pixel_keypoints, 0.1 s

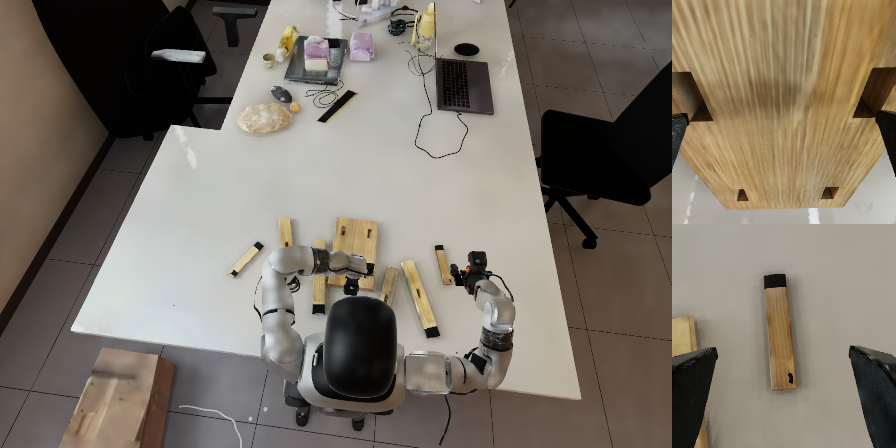R 341 113 1007, -2 -31 95, 100 2 2, 55. L 48 134 1099, 1 18 98, -99 -12 3, 77. Camera 1057, 3 -52 -86

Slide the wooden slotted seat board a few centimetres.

R644594500614563500639563500 L518566505498566505534573505
